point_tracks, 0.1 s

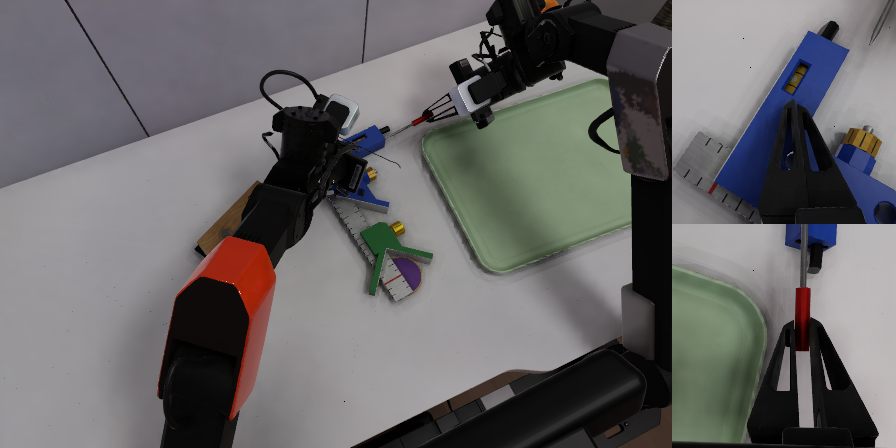R 152 -176 779, -74 31 60, -46 -88 -12, 8. L 20 -120 767, 39 -40 83, 87 44 -20, 0. Camera 687, 0 -41 -91
0: (500.9, 78.5, 0.707)
1: (434.3, 122.7, 0.780)
2: (426.6, 106.7, 0.777)
10: (316.5, 172.0, 0.668)
11: (354.1, 150.9, 0.765)
12: (343.0, 145.7, 0.769)

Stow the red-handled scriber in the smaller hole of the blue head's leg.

0: (503.6, 80.6, 0.718)
1: (436.5, 121.6, 0.791)
2: (431.2, 110.4, 0.789)
10: (315.9, 172.4, 0.669)
11: (354.0, 151.0, 0.766)
12: (343.0, 145.8, 0.770)
